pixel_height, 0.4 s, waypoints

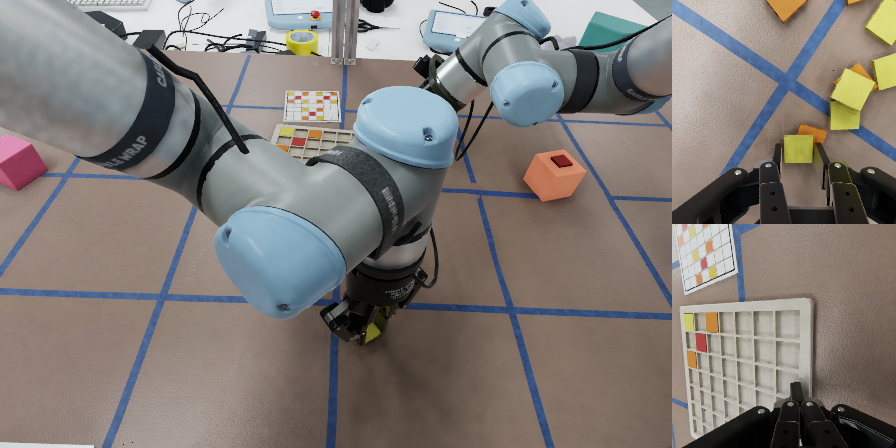R 101 479 608, -54 84 6, 83 54 -8, 0. L 60 479 250, 1 100 0, 84 0 54, 32. Camera 500, 3 75 67, 100 -3 0

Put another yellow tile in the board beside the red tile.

R381154020500500500500 L369328020500500500468
